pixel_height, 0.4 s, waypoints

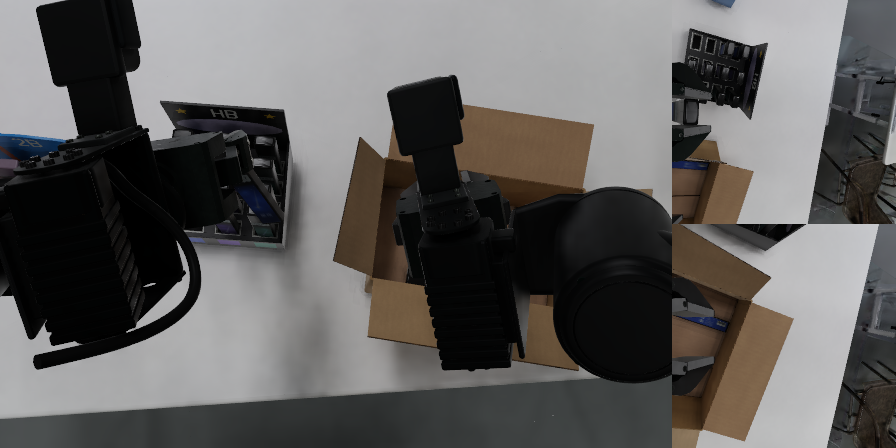R 103 585 172, 10 83 54, 96 -21 16, 35. L -93 513 185, 19 83 53, 97 -25 5, 23. Camera 803, 0 97 24, 100 0 0

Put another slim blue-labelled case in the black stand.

R442204191474526516499 L144200273524509525488
